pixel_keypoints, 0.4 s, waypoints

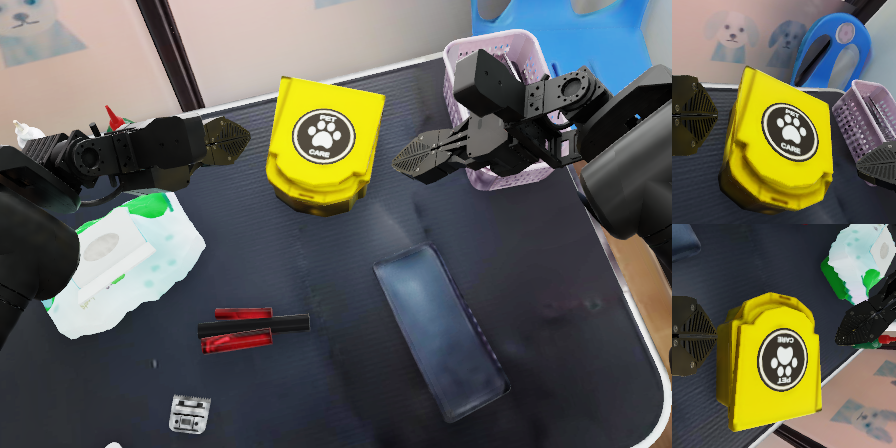R 89 -75 826, -65 18 74, 16 -92 36, 0. L -128 -110 839, 52 -25 82, 18 97 18, 0. Camera 827, 0 -37 -93

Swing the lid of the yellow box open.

R627386533554433529556413529 L351414530416402527414380527
